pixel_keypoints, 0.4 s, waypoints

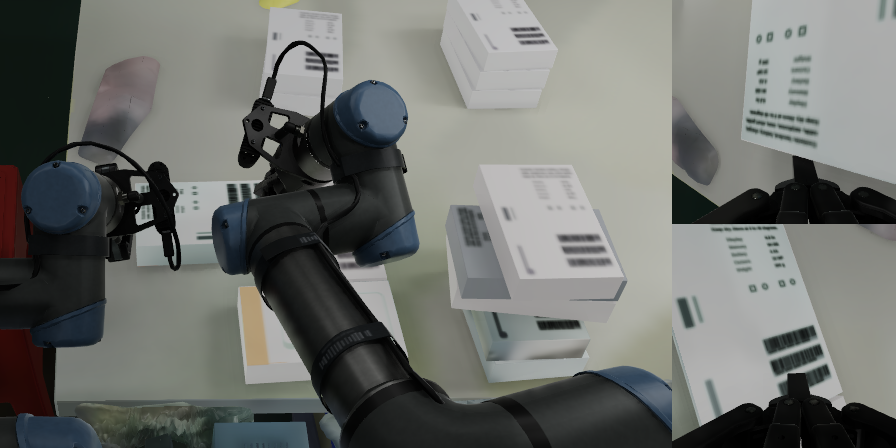R -98 -46 1257, -46 24 86, 22 -90 37, 0. L -286 -10 1253, 0 6 100, 15 99 -6, 1. Camera 924, 11 -72 -69

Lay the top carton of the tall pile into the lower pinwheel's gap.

R468398492428449493432429493 L265460486288480487286463487
